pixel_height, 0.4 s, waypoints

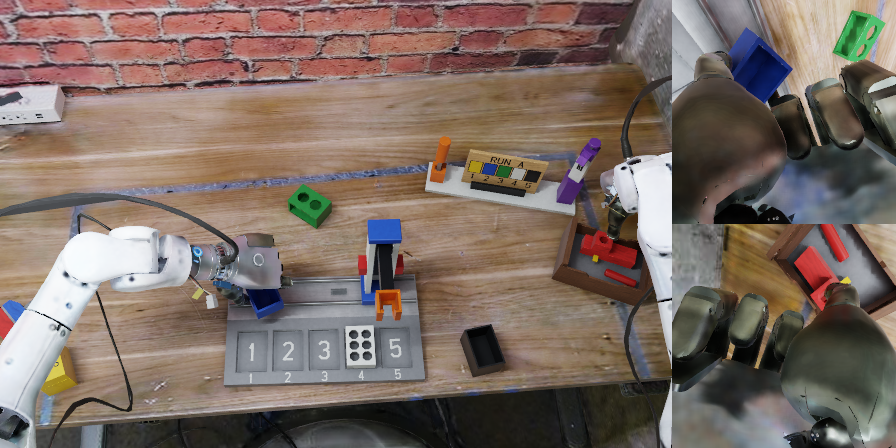R 495 997 575, 21 95 -24, -33 -17 -93, 42, tips -3 -135 247, -1 -186 249, 12 -136 156, 36 -137 149, 50 -146 133. L -134 1051 473, -12 97 23, 89 0 45, 48, tips -44 143 231, -44 204 228, -16 150 130, 6 152 125, 21 164 111. Camera 1134, 0 87 50, 100 0 0

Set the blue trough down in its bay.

R617224137501500499501t500500500i500500500 L282333071501545499487l500500500
